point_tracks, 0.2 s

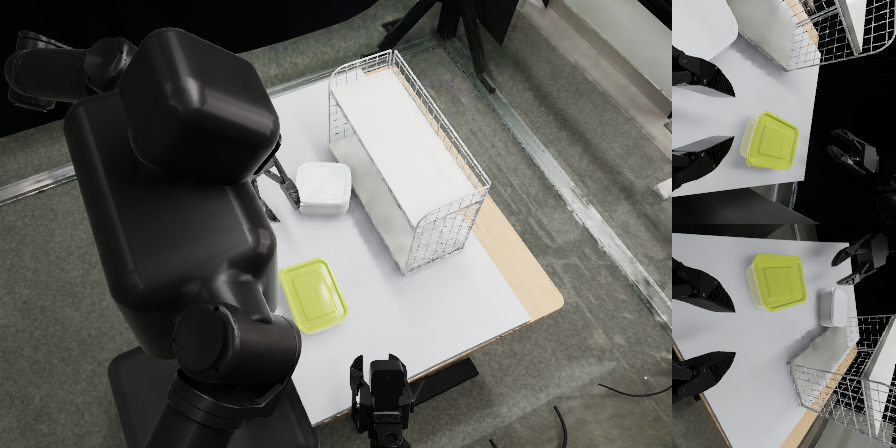R 73 252 1031, -4 -40 92, 100 -2 3, 47. L -106 -22 1199, 57 82 10, -76 57 -33, 46. Camera 1116, 0 -51 -86
0: (383.3, 408.7, 0.921)
1: (357.7, 363.2, 1.030)
2: (394.1, 362.1, 1.032)
10: (253.0, 166.3, 1.186)
11: (273.7, 222.1, 1.188)
12: (298.1, 204.8, 1.209)

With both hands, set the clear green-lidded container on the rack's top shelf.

0: (374.3, 407.0, 0.923)
1: (345.2, 366.4, 1.032)
2: (380.4, 361.7, 1.037)
10: (257.7, 166.6, 1.187)
11: (272.4, 224.2, 1.190)
12: (298.5, 209.3, 1.209)
